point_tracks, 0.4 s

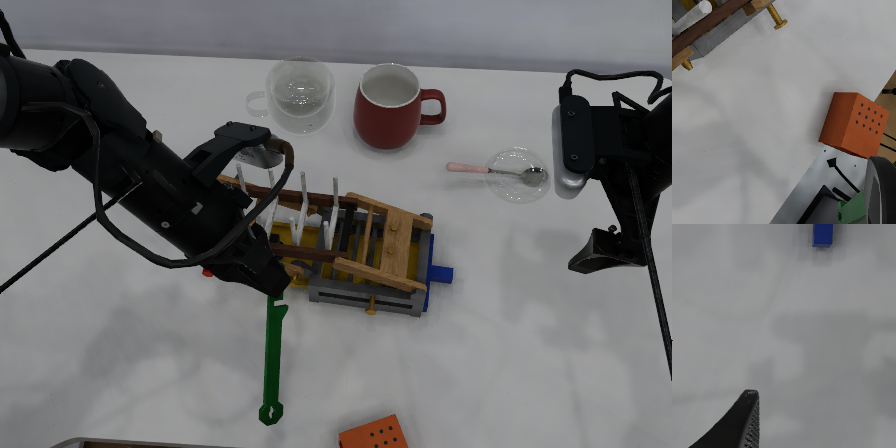R 242 -7 632, -26 48 84, 13 -84 53, 99. L -57 49 571, 59 57 57, 56 22 -80, 5. Camera 694, 0 -54 -84
0: (661.7, 146.6, 0.531)
1: (582.9, 269.6, 0.600)
2: (575.0, 169.4, 0.663)
10: (175.3, 199.0, 0.503)
11: (279.7, 282.6, 0.561)
12: (266.5, 274.8, 0.581)

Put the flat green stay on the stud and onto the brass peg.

0: (661.6, 146.4, 0.531)
1: (582.8, 269.7, 0.600)
2: (574.9, 169.0, 0.663)
10: (176.6, 188.0, 0.500)
11: (274.3, 273.2, 0.566)
12: (268.5, 260.6, 0.581)
